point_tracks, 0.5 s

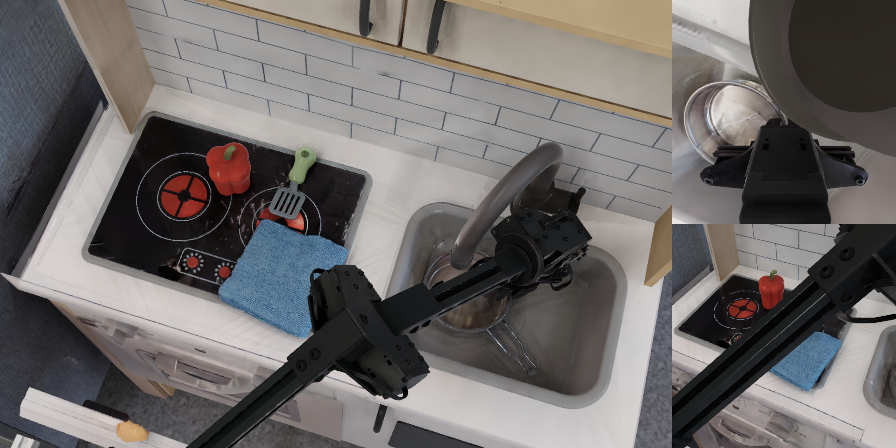R 190 72 934, -17 39 90, 98 -1 18, 7. Camera 919, 0 -38 -92
0: (548.8, 249.2, 0.825)
1: (494.7, 288.6, 0.931)
2: (517.4, 288.1, 0.936)

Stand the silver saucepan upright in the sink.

0: (547.9, 251.1, 0.830)
1: (499.5, 290.0, 0.937)
2: (516.4, 289.4, 0.941)
